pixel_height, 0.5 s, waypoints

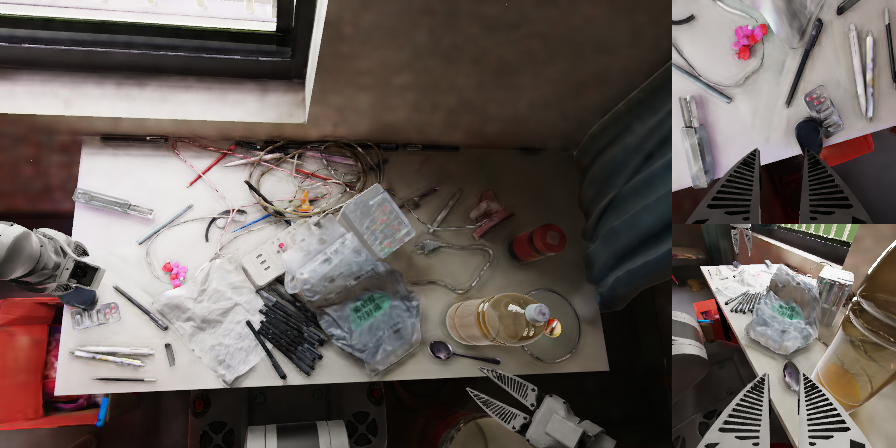R 427 916 -80, -63 61 48, 51 -14 85, 39. L -367 941 132, -8 100 6, -30 3 -95, 56. Camera 1020, 14 96 25, 99 -15 0

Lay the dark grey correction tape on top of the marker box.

R480383104500500500501 L068288071493487479501
